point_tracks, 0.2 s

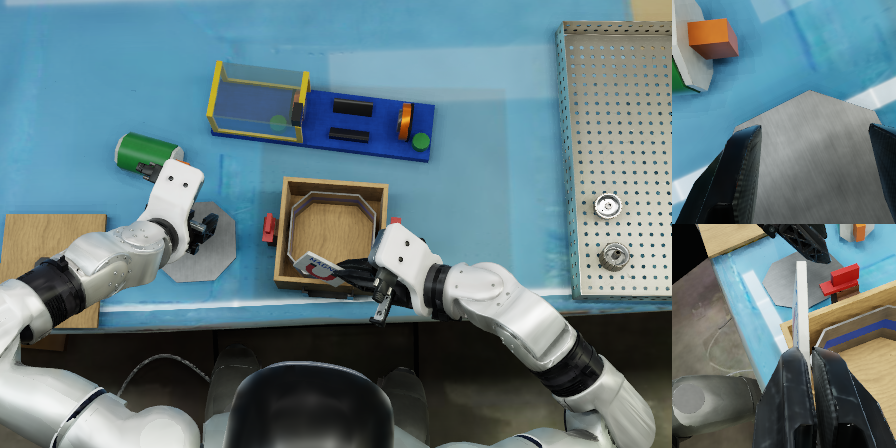R 9 55 812, -86 -11 50, 35 -84 42, 4. L -183 -19 934, 22 -29 93, 92 38 -10, 48. Camera 955, 0 -24 -97
0: (441.1, 288.0, 0.752)
1: (340.4, 280.9, 0.807)
2: (347.6, 262.7, 0.817)
10: (156.5, 237.9, 0.822)
11: (221.0, 219.7, 0.930)
12: (175.1, 200.2, 0.937)

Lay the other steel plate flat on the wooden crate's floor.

0: (436.9, 283.9, 0.744)
1: (342.4, 285.8, 0.812)
2: (346.8, 269.8, 0.819)
10: (156.7, 235.8, 0.820)
11: (221.5, 215.9, 0.927)
12: (175.9, 196.4, 0.933)
